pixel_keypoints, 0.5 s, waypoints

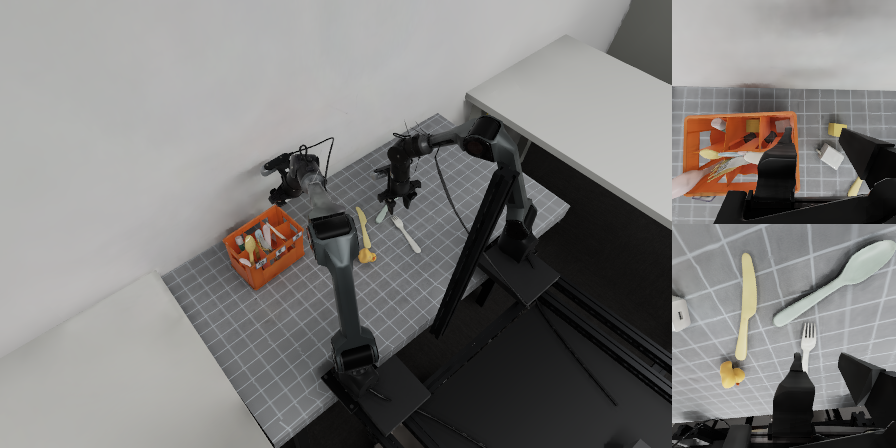R 198 -50 1464, 6 73 68, 91 -32 27, 49. L -141 -78 1350, -27 32 91, 78 -48 40, 61. Camera 1197, 0 -61 -79

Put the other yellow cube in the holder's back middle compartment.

R563431500552483499573471501 L486445581492461574467479576
